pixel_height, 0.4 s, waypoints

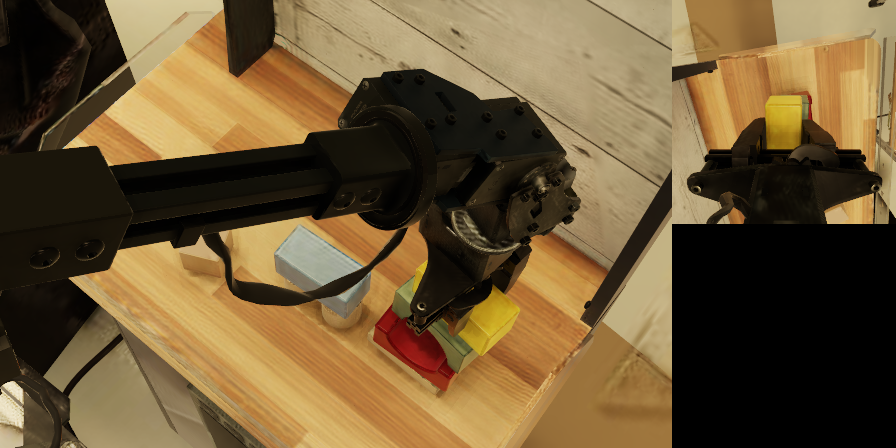R 80 515 223, 0 100 0, -74 0 -67, 29. Camera 615, 0 89 46, 100 0 0

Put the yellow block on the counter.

R471281119501500499489
